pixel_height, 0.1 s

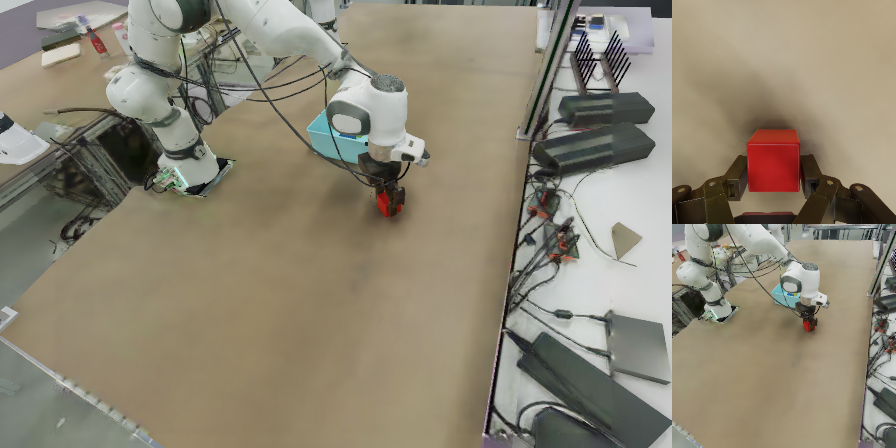R 62 708 684, -1 100 1, 43 1 -90, 51. Camera 734, -9 75 66, 99 11 0

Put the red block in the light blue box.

R387199049499500499460
